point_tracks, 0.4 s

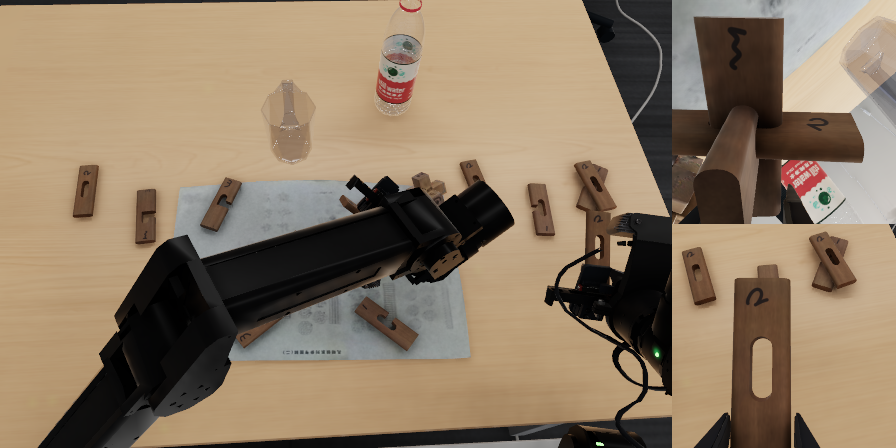R 313 61 614, 6 -31 95, 99 13 -2, 28. L 69 -34 728, -19 -37 91, -71 -58 -38, 28. Camera 704, 3 -47 -88
0: (652.6, 325.5, 0.500)
1: (579.8, 272.6, 0.615)
2: (620.6, 277.9, 0.614)
10: (412.5, 233.2, 0.619)
11: (373.4, 189.7, 0.719)
12: (396.6, 210.2, 0.737)

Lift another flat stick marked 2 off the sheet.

0: (652.5, 325.8, 0.501)
1: (591.6, 274.3, 0.615)
2: (608.6, 276.5, 0.614)
10: (411.6, 235.3, 0.623)
11: (379.8, 197.6, 0.729)
12: (389.5, 206.2, 0.736)
